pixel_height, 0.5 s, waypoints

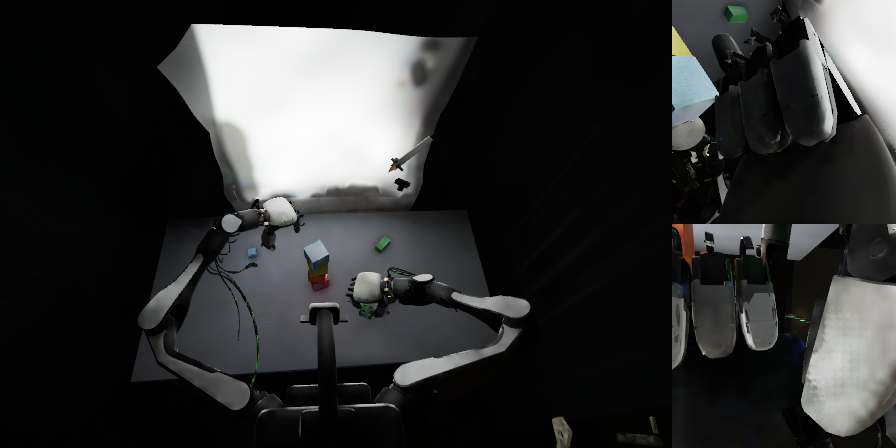R 100 1176 407, -23 80 -55, 91 -2 -41, 41, tips 39 107 70, 43 40 76, 26 76 4, 40 74 -8, 53 73 -26. L -163 1054 603, 38 82 -42, 75 -1 66, 79, tips 32 -127 73, 33 -23 77, 20 -73 12, 33 -72 -2, 47 -71 -15. Camera 1283, 0 85 53, 100 0 0

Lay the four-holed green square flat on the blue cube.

R356291181502494505459t500500500 L276239182499491500498t500500500
